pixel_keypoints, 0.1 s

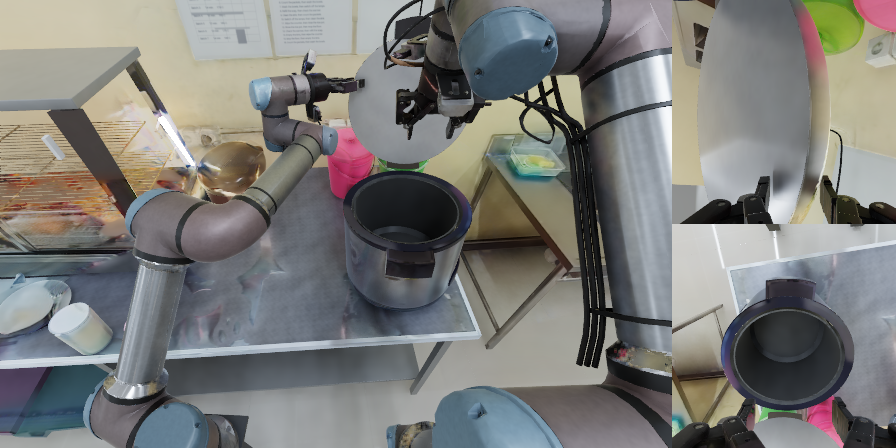R 180 -178 581, 9 38 92, -99 -2 10, 69. L 61 -427 897, 86 -31 42, -52 -46 73, 46. Camera 916, 0 -69 -72

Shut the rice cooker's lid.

R607289500617364500568365501 L485297497515287492526292499
